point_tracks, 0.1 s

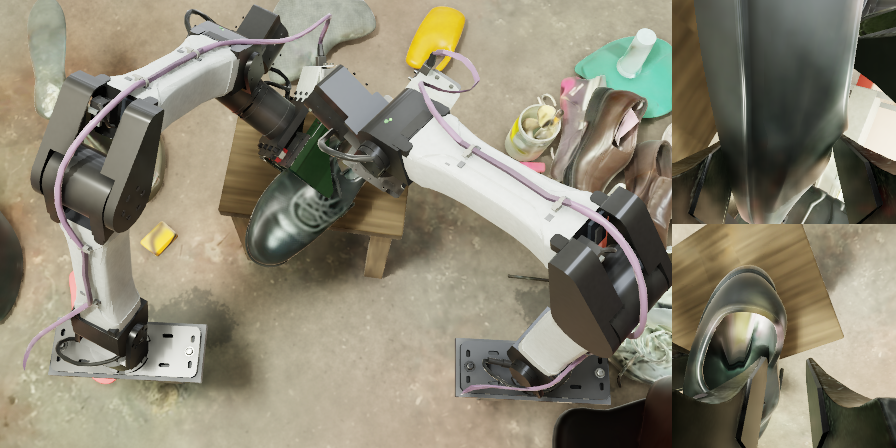R 60 -77 953, 15 -14 98, 83 56 -5, 32. L -28 -59 981, 73 53 44, 40 20 -90, 75. Camera 1292, 0 -30 -95
0: (371.4, 173.7, 0.836)
1: (364.7, 156.5, 0.955)
2: (396.5, 177.7, 0.952)
10: (248.3, 130.7, 0.929)
11: (329.0, 186.6, 0.939)
12: (303.6, 176.6, 1.024)

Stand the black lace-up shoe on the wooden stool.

0: (373.3, 175.8, 0.844)
1: (366.2, 158.6, 0.963)
2: (397.3, 179.3, 0.961)
10: (248.2, 130.7, 0.929)
11: (325.5, 185.2, 0.950)
12: (306.7, 177.9, 1.013)
